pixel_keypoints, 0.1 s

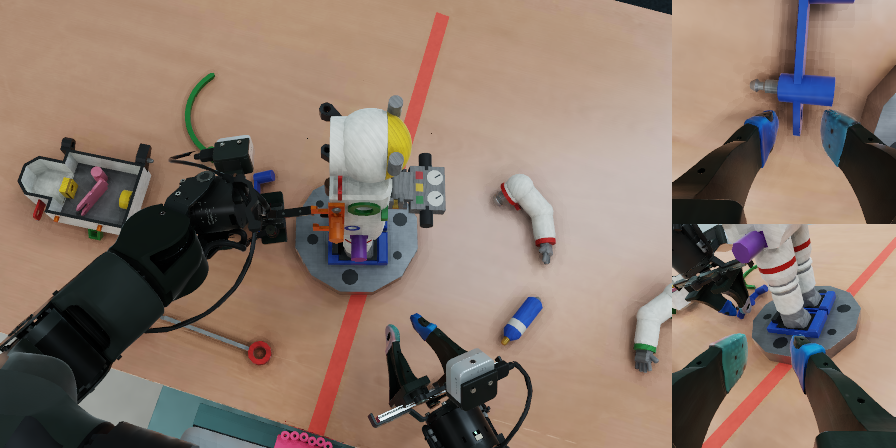R 77 117 811, -44 -81 39, 88 -29 39, 26. L -100 5 940, 12 13 98, 99 -13 -11, 26. Camera 912, 0 -31 -95

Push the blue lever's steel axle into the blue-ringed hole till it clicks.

R623805500550668499588645501 L398488503438506503407512502
